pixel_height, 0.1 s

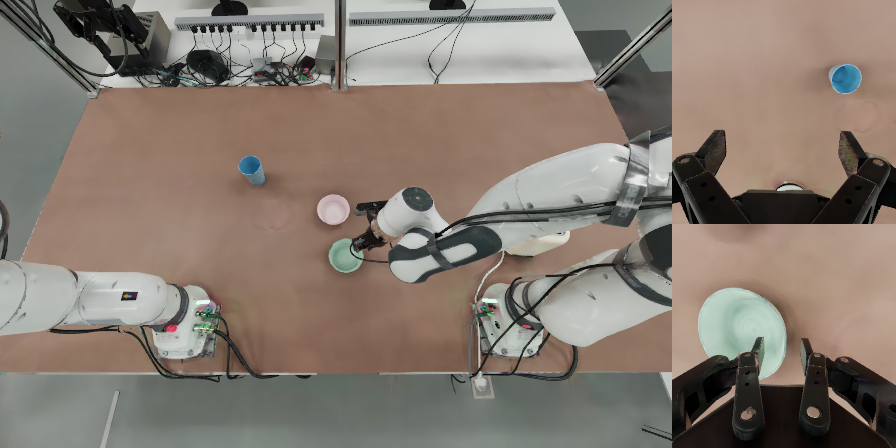R 86 864 235, -26 96 -7, 93 27 26, 37. L -483 428 576, -3 100 2, 100 3 -6, 85. Camera 932, -1 94 35, 100 1 0

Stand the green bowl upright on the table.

R362250048499500500499
